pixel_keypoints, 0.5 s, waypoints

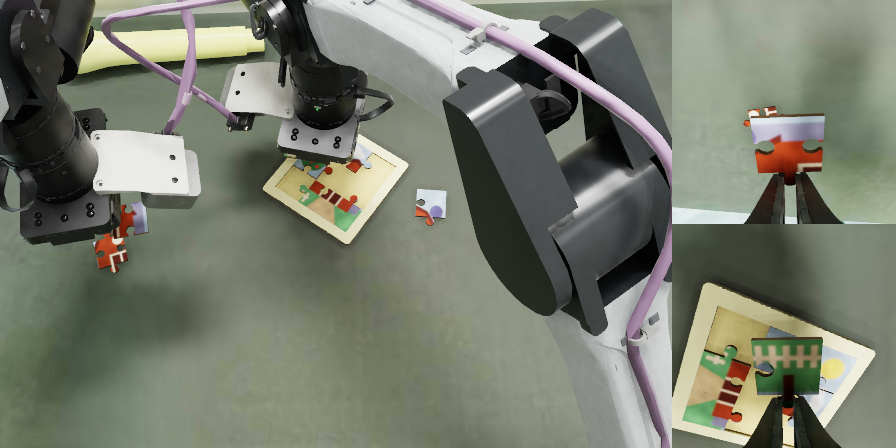R -11 -79 770, -1 34 94, 20 -92 33, 5. L -202 -4 657, 3 42 91, 18 89 -41, 5. Camera 718, -3 -40 -92

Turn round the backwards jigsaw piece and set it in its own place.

R469281507481386507466368503 L213388500265511501264478498
